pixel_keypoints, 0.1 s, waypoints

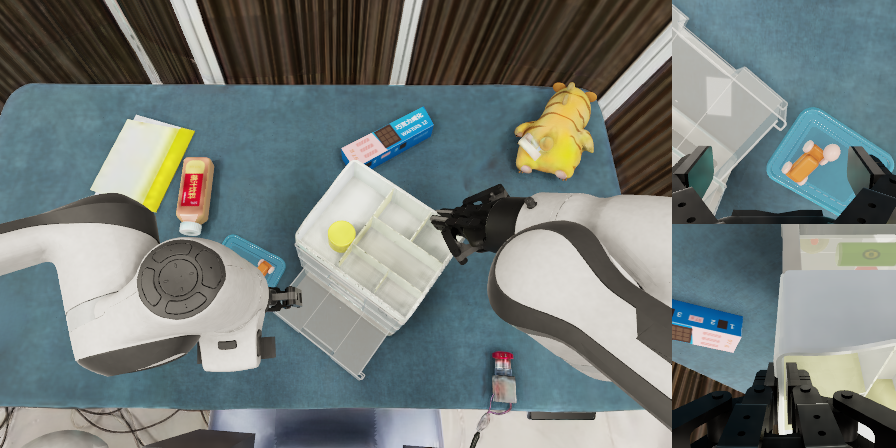R 161 -7 645, -50 -9 86, -60 75 -27, 5. L -121 126 686, 4 25 97, -100 8 2, 80. Camera 845, -1 -35 -94

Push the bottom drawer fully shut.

R676505500611485499604501501 L431666496414661501478680488
